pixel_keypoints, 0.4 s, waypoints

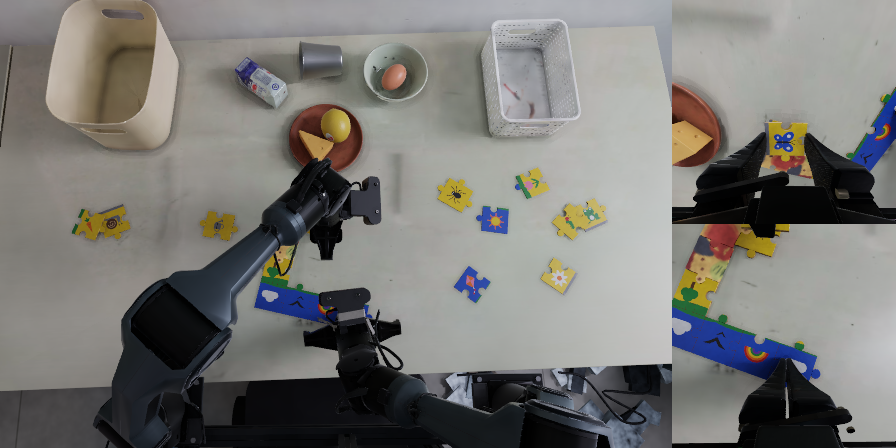R 23 170 801, -6 -19 98, 99 -11 4, 0. L -16 -7 809, 1 19 98, 2 98 -19, 52. Camera 834, 0 -21 -98

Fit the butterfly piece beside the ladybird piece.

R520681506508638505519637505 L505472517502521515507470514
